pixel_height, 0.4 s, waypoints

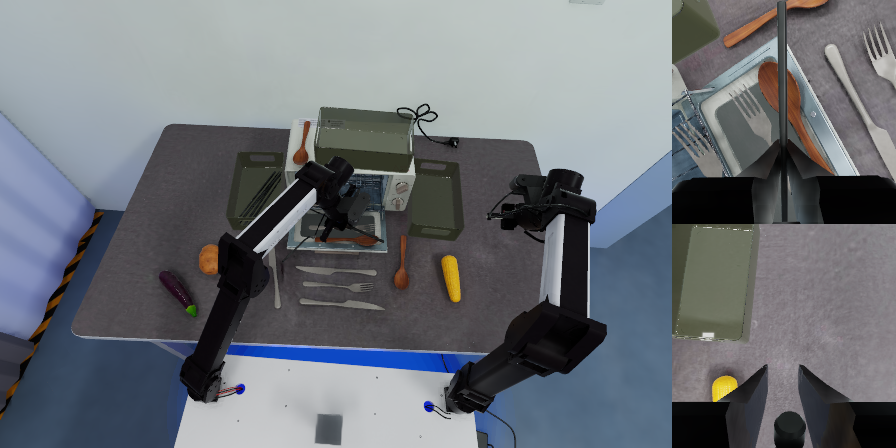R 447 731 463, 2 87 48, 100 0 -6, 24. L 51 826 498, 39 92 2, -48 23 -85, 5. Camera 939, 2 85 52, 100 -2 0

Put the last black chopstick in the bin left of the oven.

R510220208500500500501 L315224141496449497495
